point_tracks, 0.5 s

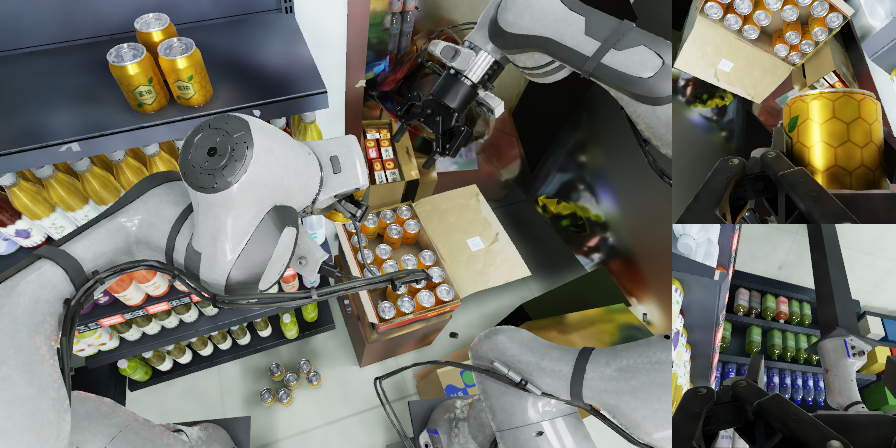R 147 -138 724, -52 74 43, 56 68 -48, 89. L 11 -44 617, 32 4 95, -81 -51 30, 66. Camera 410, 0 -55 -84
0: (447.9, 102.7, 0.673)
1: (391.7, 140.1, 0.750)
2: (427.3, 171.7, 0.698)
10: (316.4, 189.1, 0.504)
11: (322.5, 186.3, 0.630)
12: (363.5, 210.8, 0.605)

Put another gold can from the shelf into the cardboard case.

0: (437.6, 80.6, 0.599)
1: (375.8, 130.5, 0.659)
2: (424.7, 160.4, 0.619)
10: (356.8, 168.0, 0.563)
11: (367.4, 180.2, 0.682)
12: (386.3, 193.2, 0.665)
